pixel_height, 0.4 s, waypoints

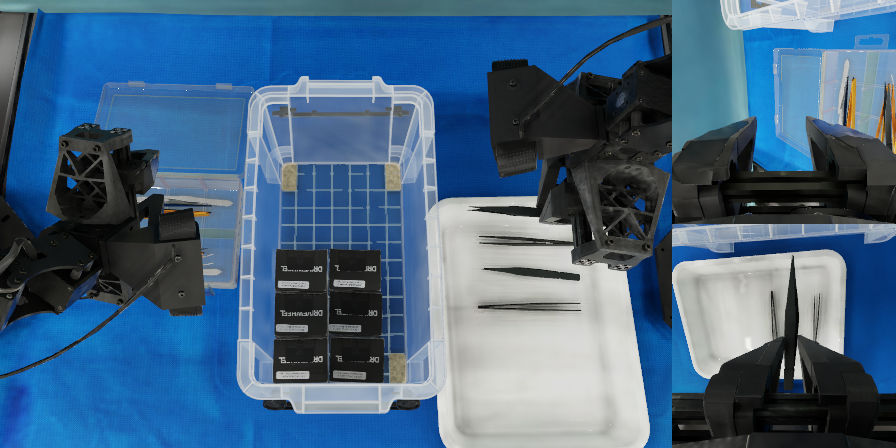R 184 547 184, -23 97 -9, 5 10 99, 10. L -176 575 223, 29 69 66, -3 70 -72, 41. Camera 766, -1 95 30, 100 1 0

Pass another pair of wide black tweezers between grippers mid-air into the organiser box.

R421071263490496498490 L252111251557500497501
